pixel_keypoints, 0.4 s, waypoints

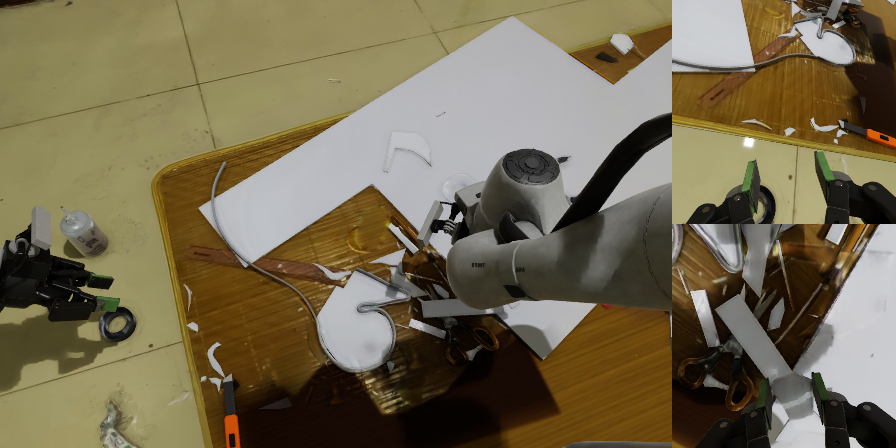R 255 103 934, 4 51 86, 36 -81 47, 41. L -377 115 853, 74 21 65, 48 51 -71, 55. Camera 936, 0 -51 -86

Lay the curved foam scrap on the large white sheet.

R679516554665568559663554539 L193596512274600449278563458
